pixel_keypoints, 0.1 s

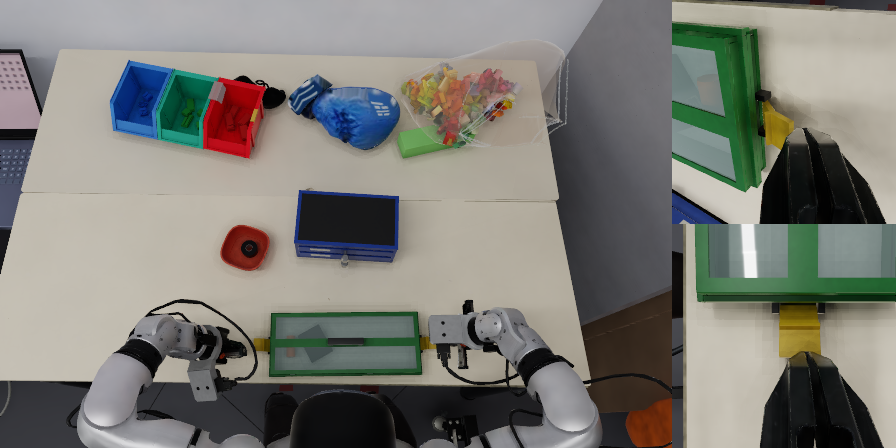R 198 218 961, -46 33 82, -1 -93 36, 0. L -176 239 951, 47 33 82, -89 18 43, 0. Camera 1018, 2 -37 -93

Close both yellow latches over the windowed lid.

R657660519612683516611667516 L364666520403678518411677519
